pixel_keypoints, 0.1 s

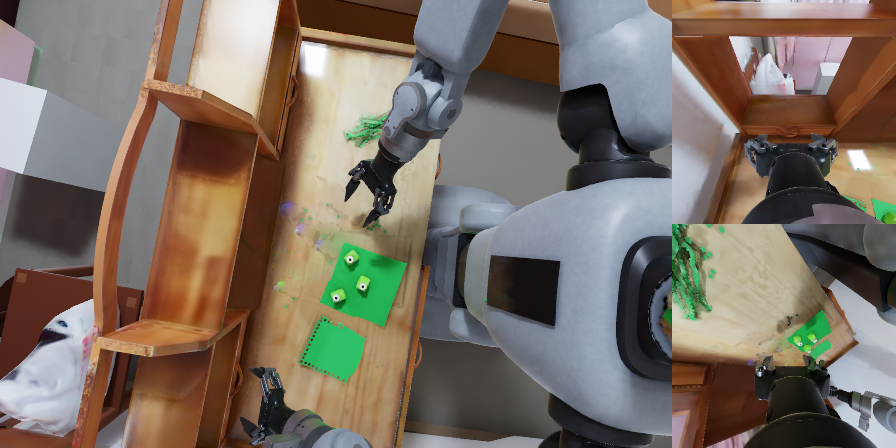R 42 -27 892, -36 61 71, 51 77 -39, 70. L -187 349 882, -66 -8 75, 17 -98 4, 102. Camera 992, 0 -4 -100

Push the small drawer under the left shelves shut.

done
